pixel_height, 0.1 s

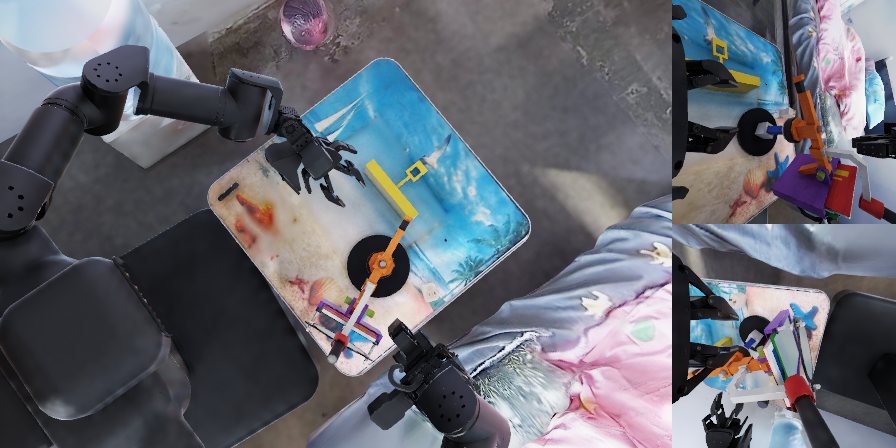R 125 1257 -59, -22 89 41, -67 -44 59, 31. L 30 1348 230, 61 55 -56, -75 20 -63, 52. Camera 1497, 0 99 12, 100 0 0

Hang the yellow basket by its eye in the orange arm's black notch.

R402333240500500500501 L352187143502498502501
